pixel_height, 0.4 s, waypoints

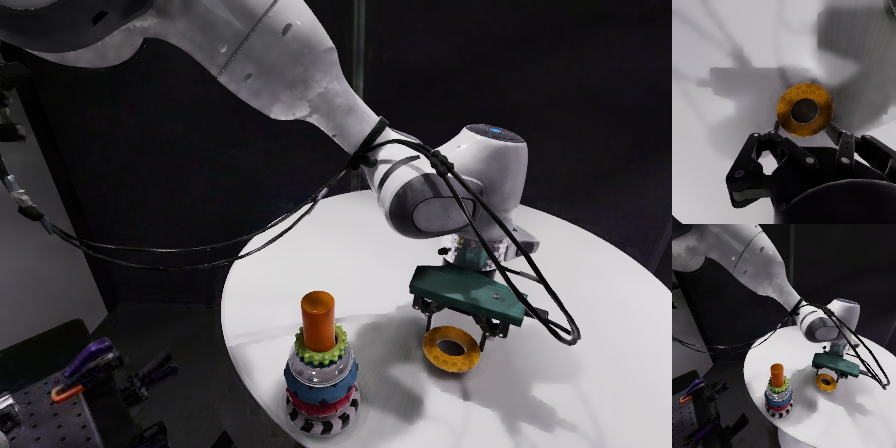R 189 462 437, 0 100 1, -88 0 48, 82. Camera 481, -1 49 87, 100 2 0

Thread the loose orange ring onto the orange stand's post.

R444289135498500500460
